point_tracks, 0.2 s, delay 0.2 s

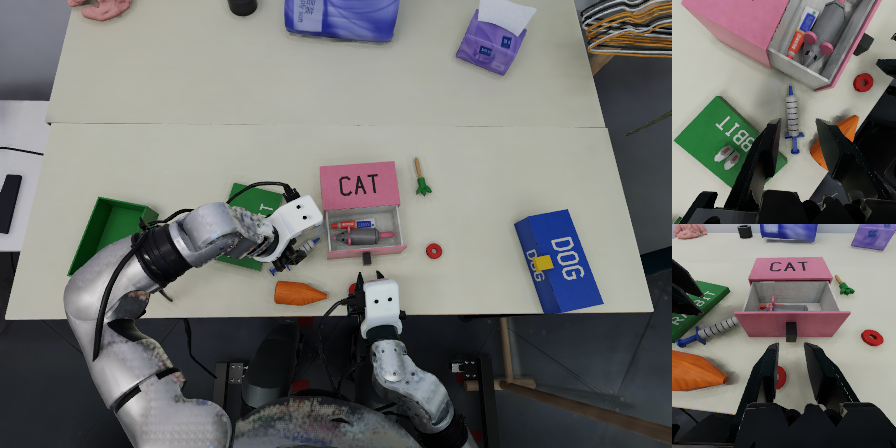R 59 94 641, -11 -67 74, 99 -8 7, 27. L -70 38 635, 35 14 93, 52 79 -32, 38. Camera 691, 3 -27 -96
0: (383.5, 339.3, 0.552)
1: (356.3, 278.9, 0.639)
2: (382.8, 276.5, 0.642)
10: (258.0, 238.7, 0.524)
11: (304.2, 259.8, 0.625)
12: (287.8, 232.7, 0.644)

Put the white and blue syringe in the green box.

0: (383.3, 339.3, 0.552)
1: (356.0, 278.9, 0.639)
2: (382.9, 276.4, 0.642)
10: (256.1, 243.8, 0.531)
11: (300.6, 262.6, 0.634)
12: (283.0, 237.7, 0.652)
